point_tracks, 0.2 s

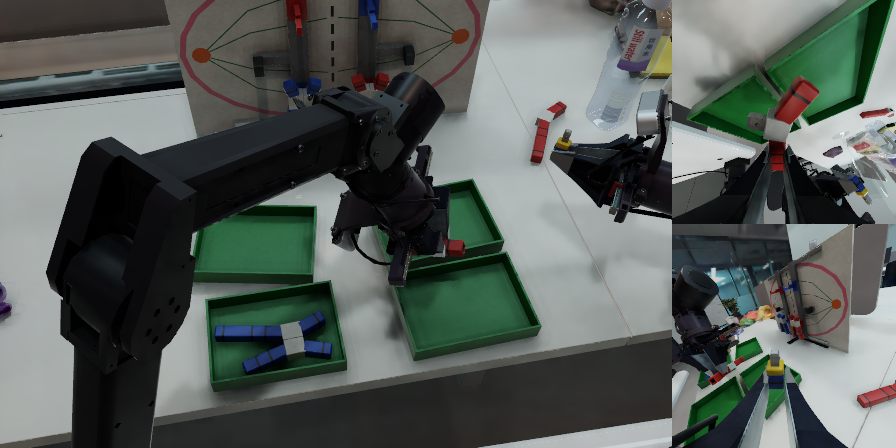R 275 -83 786, -89 -35 28, 44 -53 73, 15. L 121 24 765, 49 49 72, 25 -87 42, 16. Camera 715, 0 -61 -79
0: (666.9, 189.0, 0.753)
1: (561.1, 162.3, 0.774)
2: (566.5, 148.9, 0.799)
10: (395.8, 190.8, 0.679)
11: (442.1, 231.5, 0.773)
12: (436.4, 258.4, 0.758)

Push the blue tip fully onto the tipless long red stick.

0: (664.6, 189.2, 0.753)
1: (559.9, 160.3, 0.779)
2: (562.8, 152.7, 0.793)
10: (363.0, 180.2, 0.670)
11: (434.4, 215.3, 0.748)
12: (426.1, 230.7, 0.748)
